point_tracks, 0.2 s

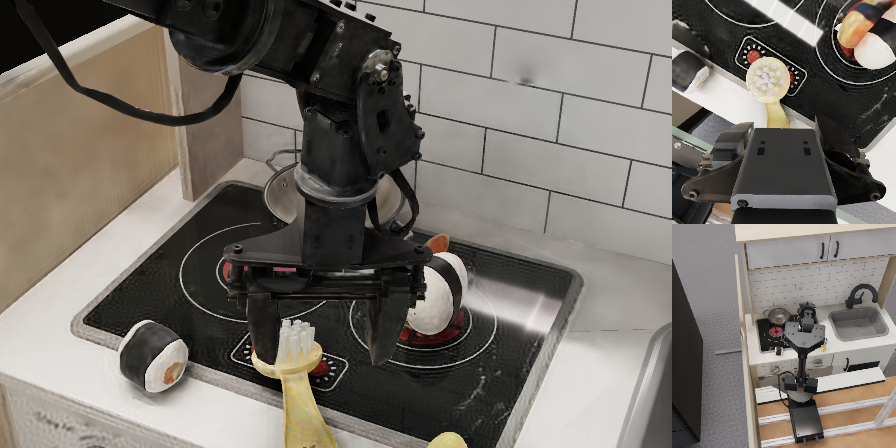R -7 57 518, -7 81 58, 99 1 12, 51. Camera 399, 0 -82 -57
0: (340.3, 134.4, 0.448)
1: (253.7, 334.9, 0.514)
2: (389.8, 333.9, 0.522)

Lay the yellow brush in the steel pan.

0: (321.6, 167.7, 0.439)
1: (243.7, 357.9, 0.512)
2: (380.1, 349.9, 0.521)
